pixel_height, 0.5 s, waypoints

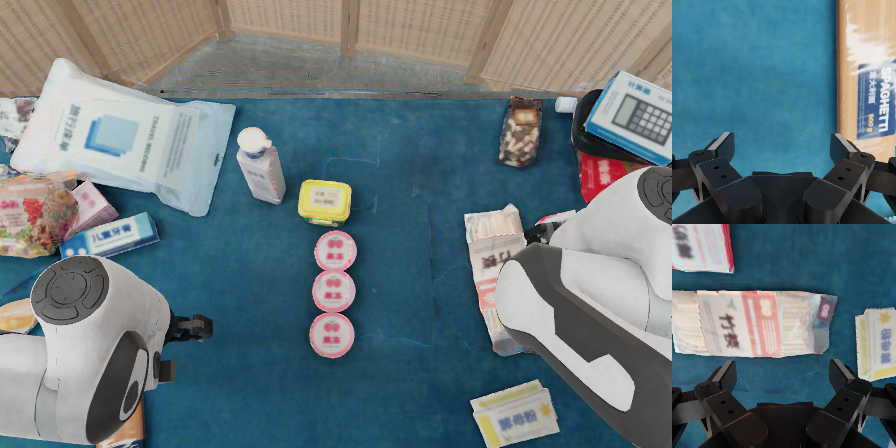R 303 730 179, -1 100 -1, 14 -1 -99, 85. L -247 789 114, -1 100 1, -100 -1 -9, 85. Camera 873, 1 93 36, 100 -1 0

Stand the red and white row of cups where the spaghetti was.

R535288143500500500501 L316291080499515498499
